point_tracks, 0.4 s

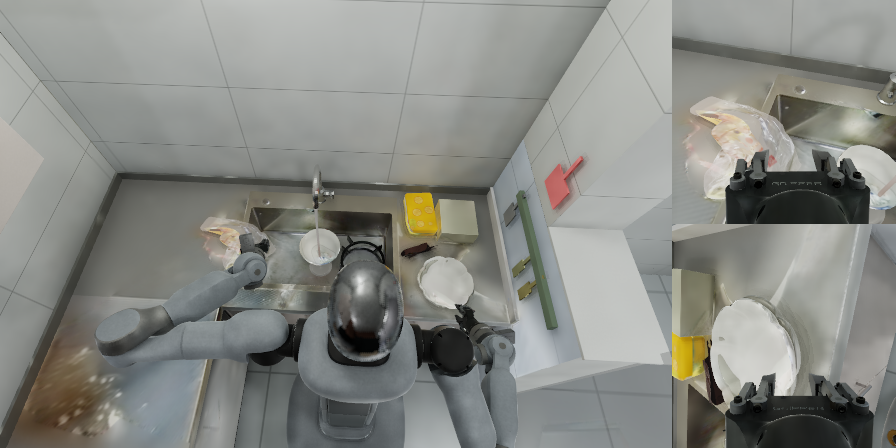R 441 316 1335, -7 -16 98, 8 98 17, 40. L -296 64 1358, -14 -24 96, 98 -18 10, 54. Camera 1590, 0 -50 -86
0: (471.1, 324.8, 1.217)
1: (456.7, 302.7, 1.330)
2: (457.1, 318.2, 1.340)
10: (253.9, 251.1, 1.242)
11: (266.1, 239.3, 1.361)
12: (246.2, 243.0, 1.354)

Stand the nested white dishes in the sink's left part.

0: (465.5, 318.9, 1.258)
1: (451.9, 297.9, 1.371)
2: (452.4, 313.0, 1.381)
10: (253.9, 251.1, 1.242)
11: (266.2, 239.3, 1.362)
12: (246.1, 243.0, 1.354)
